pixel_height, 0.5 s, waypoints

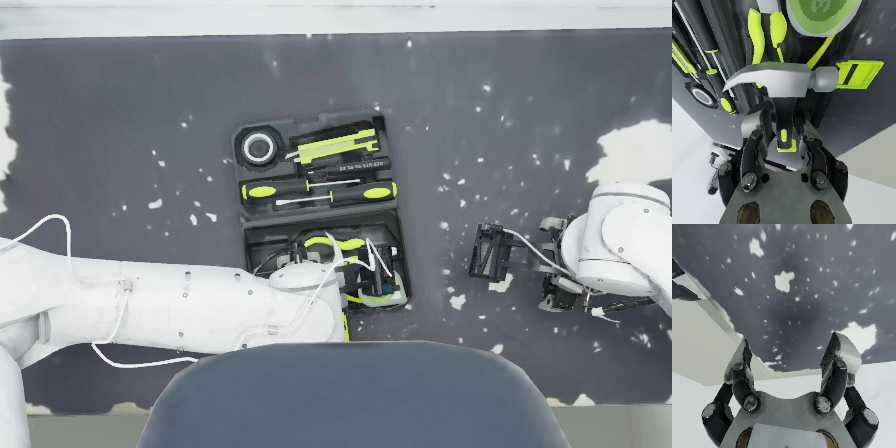R 287 926 114, 0 100 0, 21 0 98, 100. L -49 994 108, -7 96 27, 13 27 -95, 29. Camera 1067, 0 98 19, 100 0 0

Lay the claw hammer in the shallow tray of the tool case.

R552269141500500500501 L305280070499501500471
